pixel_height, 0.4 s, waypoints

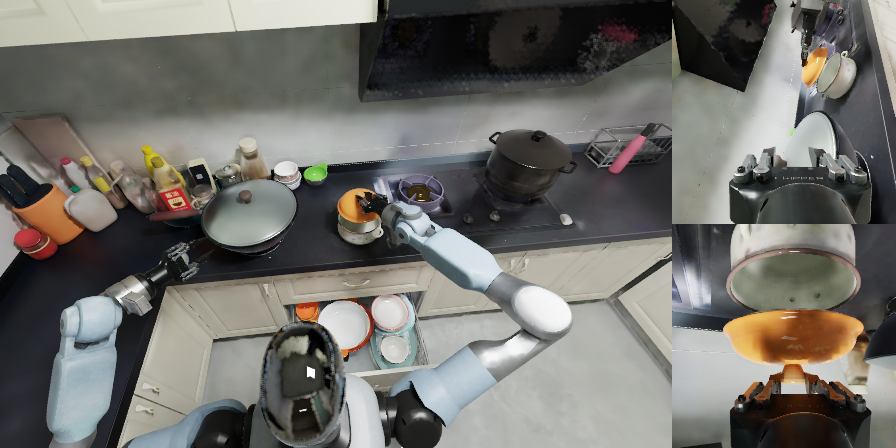R 65 736 791, -46 32 83, -88 0 -48, 29. L -383 651 507, 54 20 82, 19 92 -35, 43. Camera 933, -2 75 66, 100 3 0

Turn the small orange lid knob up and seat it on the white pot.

R360202164500500500471 L208245282500500500501
